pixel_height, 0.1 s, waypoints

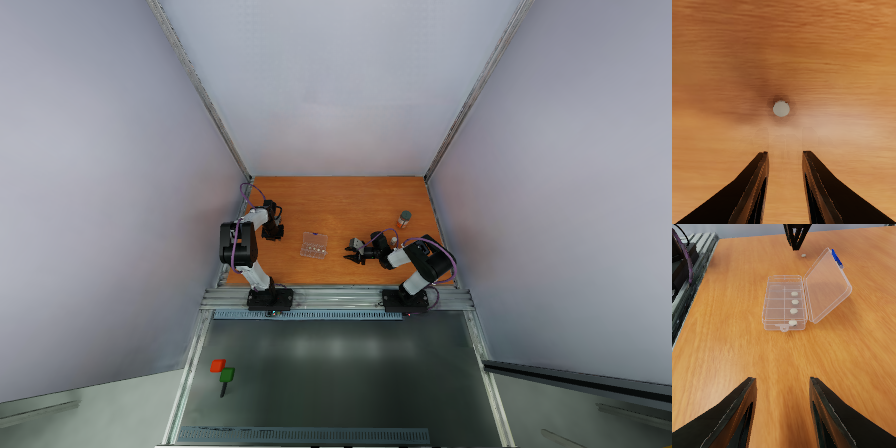R 51 907 364, -90 42 15, 17 2 98, 36. L -309 929 454, 0 100 0, 100 0 6, 24. Camera 967, 0 86 50, 100 0 0

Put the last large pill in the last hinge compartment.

R347253059500500500501 L277238037502501500501
